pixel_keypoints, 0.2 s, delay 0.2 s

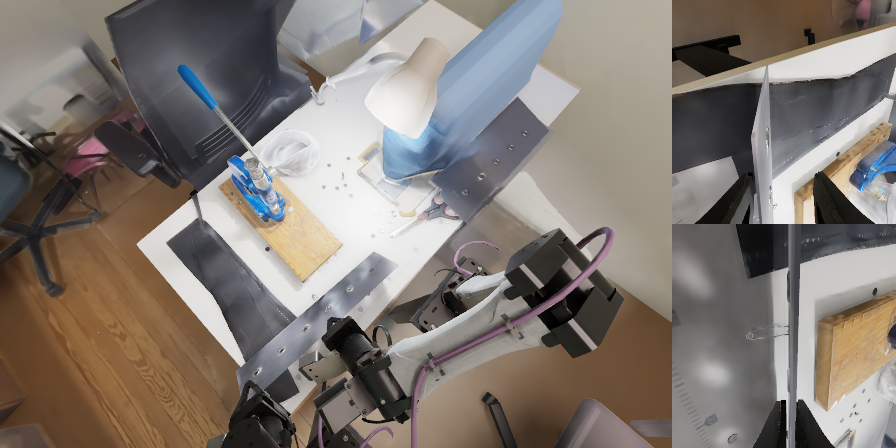R -5 204 638, -40 -21 89, -51 -76 -41, 3. L -151 315 583, -41 -25 88, -51 -74 -44, 30. Camera 762, 0 -31 -95

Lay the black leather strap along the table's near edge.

R529699500501651496498643499 L433871375407770396426794403
